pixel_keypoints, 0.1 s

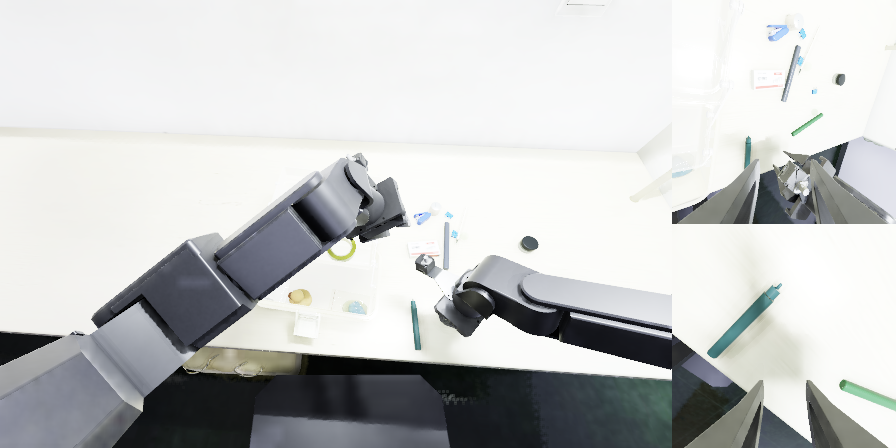R 218 172 571, -3 52 86, 71 -59 38, 32. L 105 3 523, 62 31 72, 77 -41 -49, 39. Base. Camera 645, -1 -52 -86

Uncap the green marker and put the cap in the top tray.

R655599508622650500631611512 L529491480589508463557534476
